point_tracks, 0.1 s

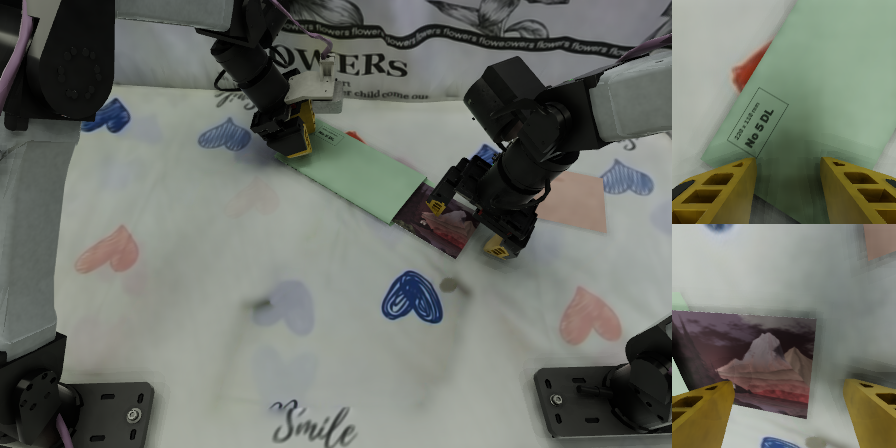R 177 3 601, -21 45 87, 79 60 -12, 74. L -47 -136 691, 48 52 71, -9 83 -55, 42. Camera 520, 1 -56 -83
0: (515.0, 179.1, 0.497)
1: (437.5, 206.0, 0.607)
2: (494.7, 247.5, 0.595)
10: (260.1, 80.1, 0.606)
11: (303.8, 152.2, 0.674)
12: (308.7, 123.5, 0.708)

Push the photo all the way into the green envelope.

0: (489.3, 165.1, 0.507)
1: (416.4, 191.3, 0.617)
2: (471.6, 233.1, 0.607)
10: (260.3, 85.8, 0.612)
11: (301.4, 158.0, 0.679)
12: (306.3, 129.8, 0.715)
